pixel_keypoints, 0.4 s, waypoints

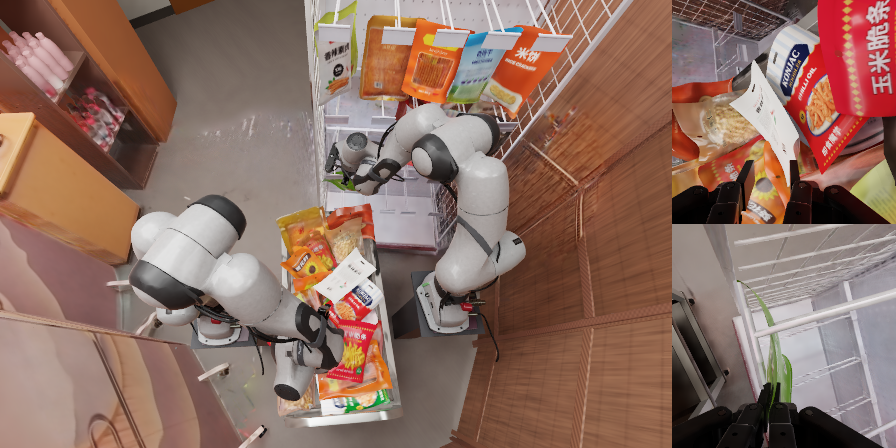R 49 -206 1371, -6 19 98, 33 -92 20, 4. L -31 304 1083, 26 -32 91, -14 92 36, 33. Camera 1275, 1 -42 -91

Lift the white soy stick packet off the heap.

R514415500510432501511429499 L485650599496622583497610583
